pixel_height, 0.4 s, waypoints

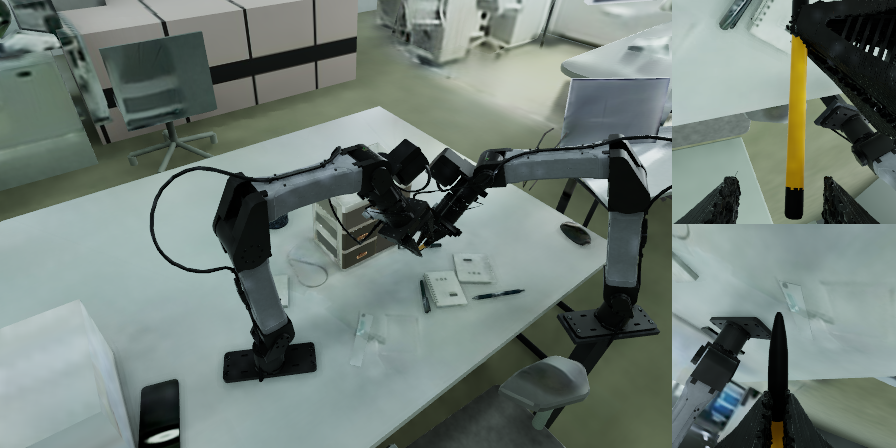R 190 674 710, -61 69 -39, 78 43 -46, 8. L 182 610 650, 57 82 -3, 64 -42 65, 42. Camera 832, 0 65 76, 100 0 0

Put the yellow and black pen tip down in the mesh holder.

R419247158500500500492 L424246210503497503501
